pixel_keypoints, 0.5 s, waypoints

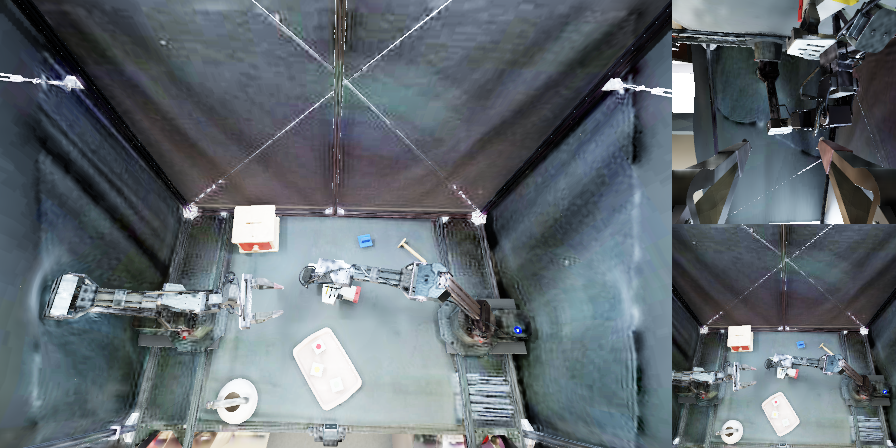R 25 237 1119, 29 49 82, -27 87 -42, 43. L -163 218 903, 99 -2 12, -7 -88 48, 61. Camera 1144, 2 -44 -90

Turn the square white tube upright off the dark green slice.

R497579493510583496505612491 L412609493454587513455629520
